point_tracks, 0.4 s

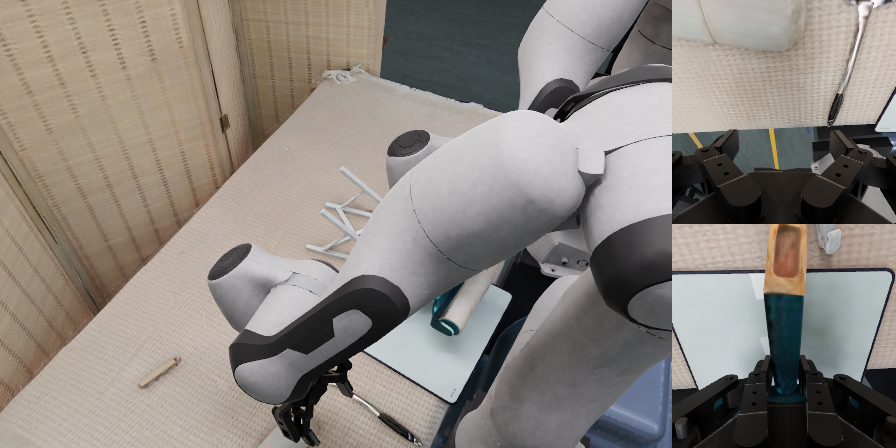R 187 113 1033, 22 74 64, 57 -63 53, 24. L -8 302 817, 39 78 49, 57 -62 54, 85. Camera 959, 0 -65 -76
0: (423.4, 237.4, 0.956)
1: (424.9, 288.6, 1.021)
2: (435.3, 273.6, 1.044)
10: (298.5, 366.9, 0.759)
11: (349.3, 389.8, 0.845)
12: (311.0, 444.3, 0.789)

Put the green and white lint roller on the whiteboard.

0: (424.6, 270.5, 0.944)
1: (429.1, 316.2, 1.014)
2: (433.9, 308.9, 1.025)
